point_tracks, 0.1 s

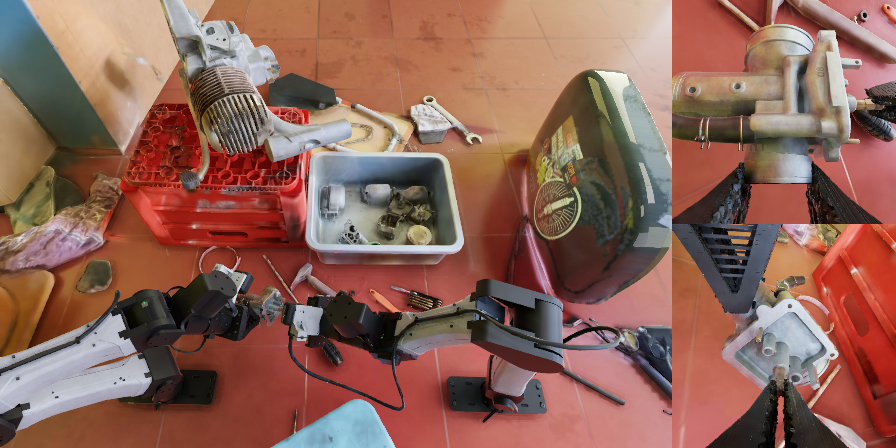R -100 186 862, -85 -12 52, 19 -98 9, 6. L -182 199 854, 45 20 87, 88 10 -47, 33. Camera 946, 0 -54 -84
0: (336.9, 325.3, 0.800)
1: (287.8, 317.6, 0.861)
2: (290.3, 305.3, 0.863)
10: (208.3, 318.8, 0.749)
11: (259.3, 321.4, 0.841)
12: (239.8, 316.1, 0.866)

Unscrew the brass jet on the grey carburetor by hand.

0: (336.2, 328.4, 0.797)
1: (288.5, 318.2, 0.862)
2: (286.8, 310.7, 0.853)
10: (208.4, 318.4, 0.751)
11: (252.9, 320.4, 0.850)
12: (245.6, 318.3, 0.860)
